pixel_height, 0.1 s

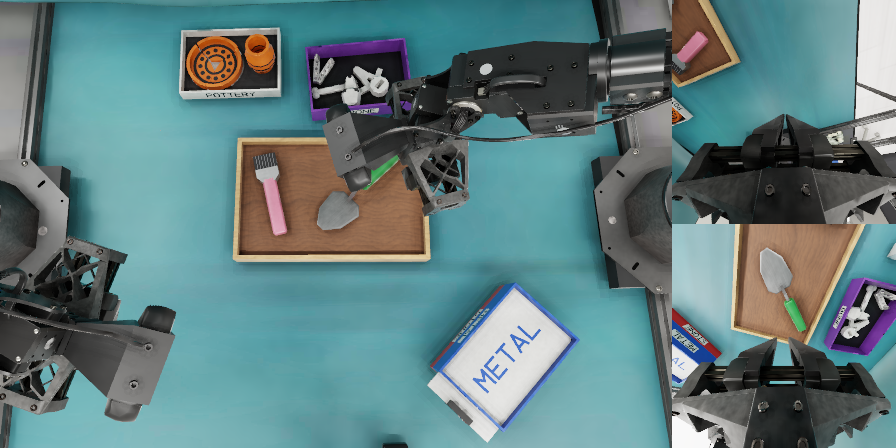R 94 583 190, -10 99 -4, -27 1 96, 18. L -249 519 -2, 1 100 0, -31 1 -95, 1. Camera 673, 0 98 20, 100 0 0

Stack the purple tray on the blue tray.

R398143082501508496499 L106321154500500500501
